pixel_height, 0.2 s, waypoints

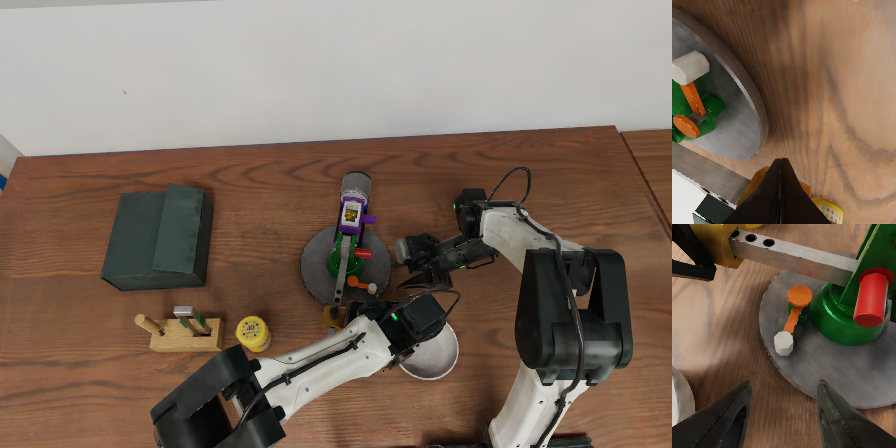R 123 738 290, -75 65 -10, -15 -2 99, 41. L 25 751 196, -23 88 41, -16 38 -91, 0. Camera 819, -1 88 48, 100 1 0

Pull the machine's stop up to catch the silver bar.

R394278069497499500501 L352324067500500500500
